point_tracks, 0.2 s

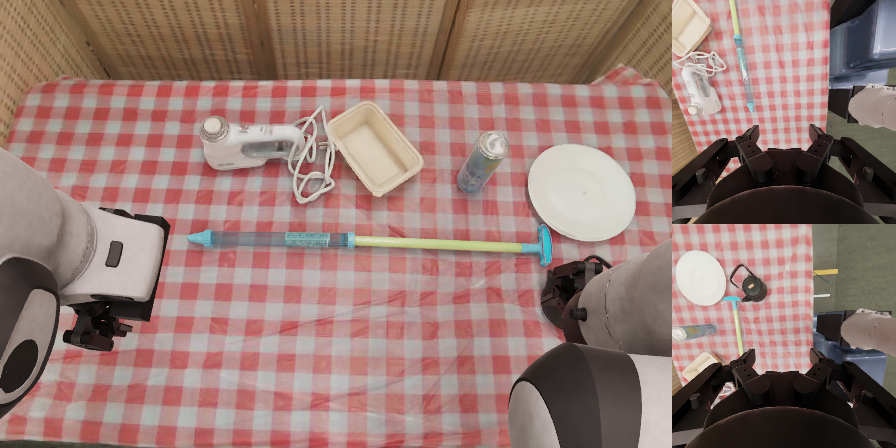R 243 133 545, 1 34 94, -8 94 -34, 85. L -240 77 568, -2 32 95, -10 94 -32, 78. Camera 866, 2 -36 -93
0: (609.0, 327.4, 0.433)
1: (550.5, 296.5, 0.563)
2: (557.4, 392.4, 0.528)
10: (81.4, 266.2, 0.454)
11: (119.8, 333.2, 0.552)
12: (139.5, 250.0, 0.583)

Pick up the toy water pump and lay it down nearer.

10: (159.0, 233.2, 0.517)
11: (182.9, 298.5, 0.614)
12: (194.9, 230.2, 0.645)
